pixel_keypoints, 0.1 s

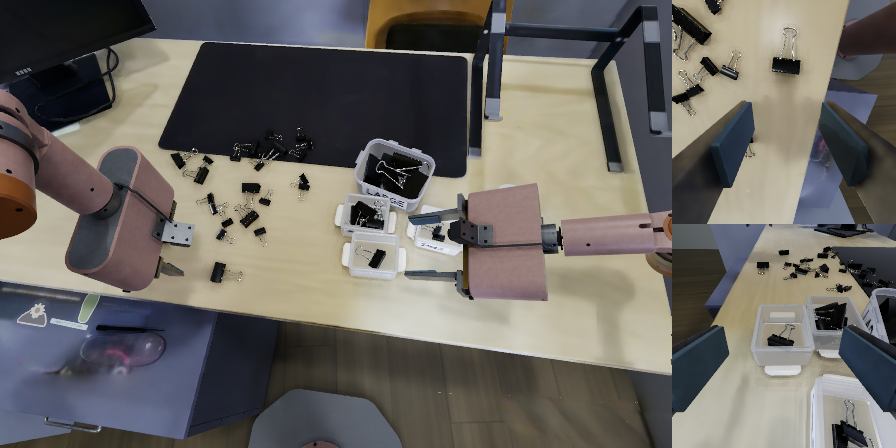R 117 33 515, -85 9 52, 14 -91 38, 77. L -230 43 515, 7 41 91, -3 91 -41, 45. Camera 569, -6 -40 -91

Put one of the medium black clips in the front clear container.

R670530511578589504581491508 L318508536355585532367528526
